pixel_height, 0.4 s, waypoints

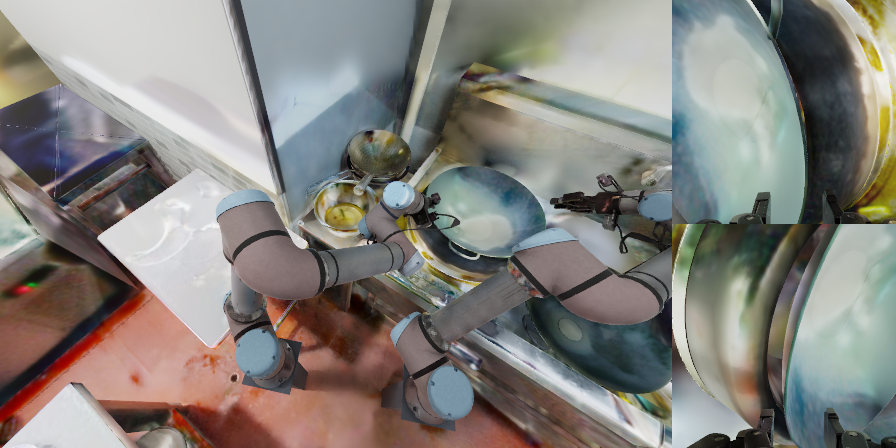R 818 791 625, -53 67 52, -78 -63 2, 38. L 332 792 603, 54 73 41, -77 63 -10, 38. Camera 1027, 0 83 56, 100 0 0

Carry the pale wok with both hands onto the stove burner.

R569201266499500500500 L423205267500500500501
